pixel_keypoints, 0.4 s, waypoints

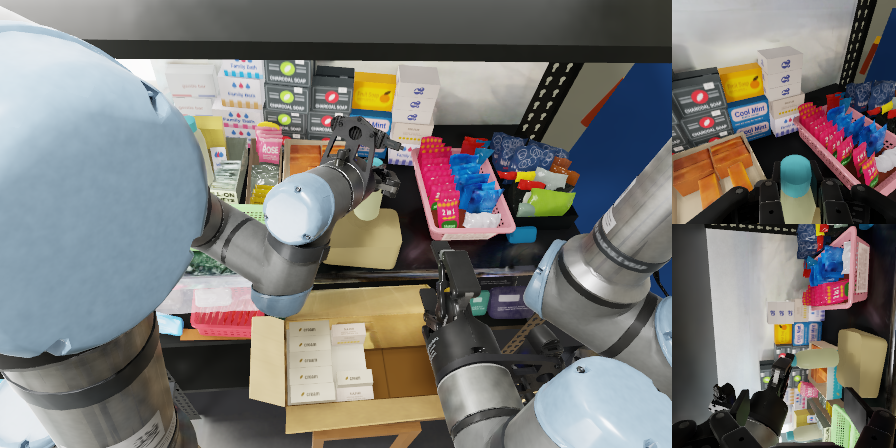R 129 57 574, -9 -64 76, -5 77 64, 87. L 66 -101 758, 36 -28 89, 89 38 -24, 30. Camera 725, 6 -62 -78

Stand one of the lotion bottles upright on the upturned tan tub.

R623677499604517497588605502 L527447491557432494546425485
